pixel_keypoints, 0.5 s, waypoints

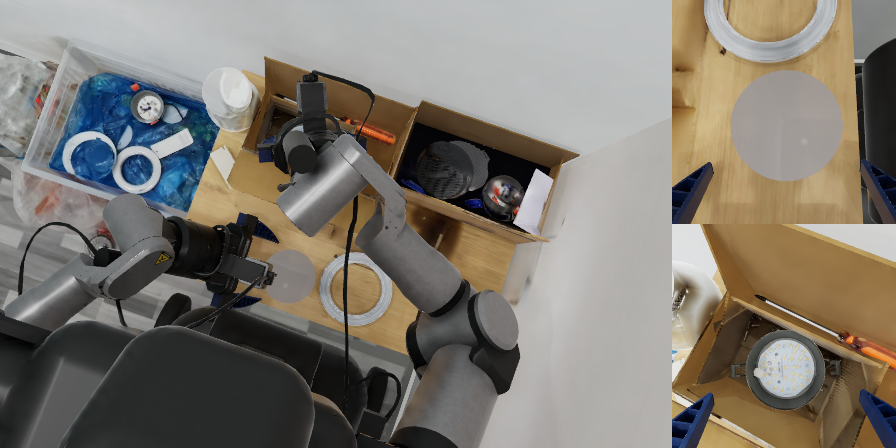R -46 -137 1054, -14 -34 93, 99 -9 12, 101. L -131 80 1155, 55 23 80, -29 95 -7, 102. Camera 1199, 1 -7 -100

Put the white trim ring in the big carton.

R490406484441380483518366483 L380548500416618500437516500
